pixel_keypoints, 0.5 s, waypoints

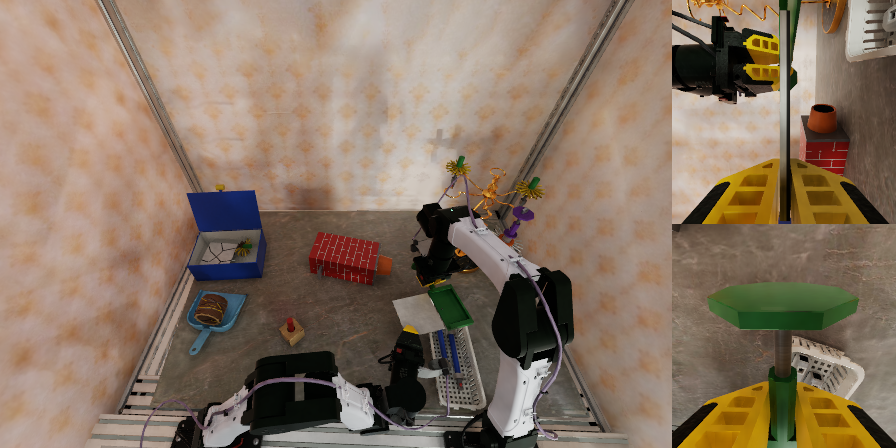R 259 160 800, 1 70 71, 97 -19 17, 14. L 178 261 705, 27 -70 66, 0 69 72, 5. Camera 823, -1 -69 -72

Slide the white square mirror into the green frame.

R602548502589588503595586500 L567737500572661497572657504
